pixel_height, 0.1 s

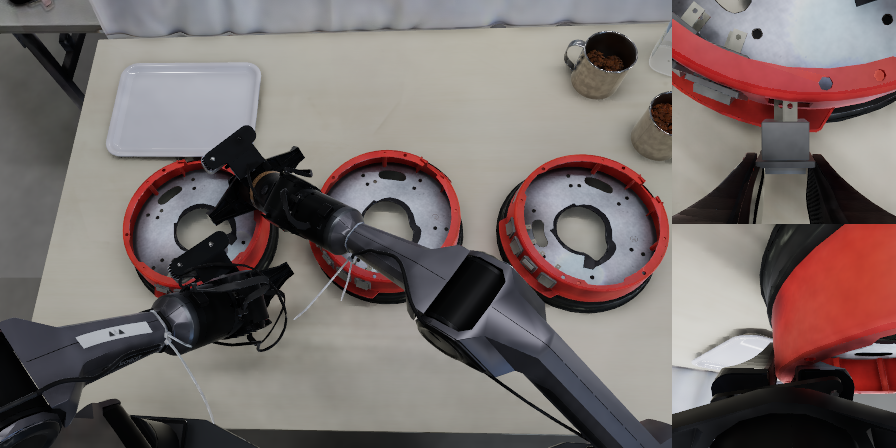R -198 793 414, -46 71 53, -76 0 -65, 11. L -194 792 216, -24 93 27, 82 5 57, 24. Camera 853, -6 92 39, 100 7 0

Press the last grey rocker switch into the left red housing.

R245182050499499499489 L236299061500500500493
